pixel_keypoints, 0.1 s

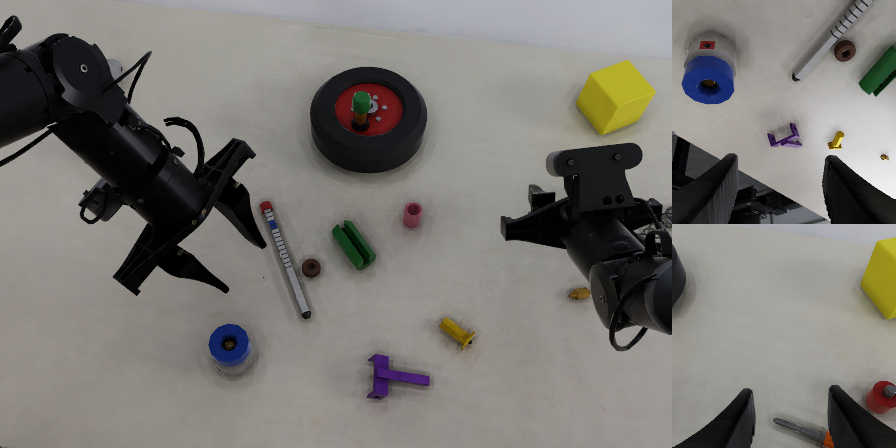R 252 -35 766, -6 -42 91, 99 -12 2, 42. L -99 32 640, 49 60 63, 60 -76 26, 48. Camera 722, 0 -49 -87

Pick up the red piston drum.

R802518521743469529793478522 L314430500418513499376589501
